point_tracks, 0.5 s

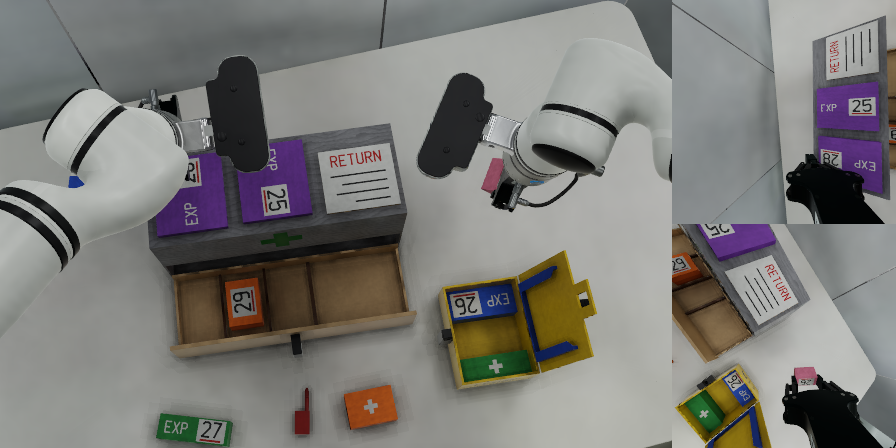R 199 -54 852, 6 8 100, 36 -93 5, 39. L -174 -96 820, -6 -14 99, 13 98 15, 0. Camera 900, 0 -33 -94
0: (528.0, 160.6, 0.733)
1: (498.8, 201.2, 0.851)
2: (516.5, 153.7, 0.854)
10: (161.3, 141.0, 0.701)
11: (181.2, 147.0, 0.822)
12: (178.4, 129.1, 0.819)

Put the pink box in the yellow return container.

0: (511.7, 180.0, 0.726)
1: (501.6, 224.4, 0.840)
2: (511.0, 178.3, 0.846)
10: (161.2, 140.9, 0.701)
11: (181.2, 146.9, 0.821)
12: (178.3, 129.0, 0.818)
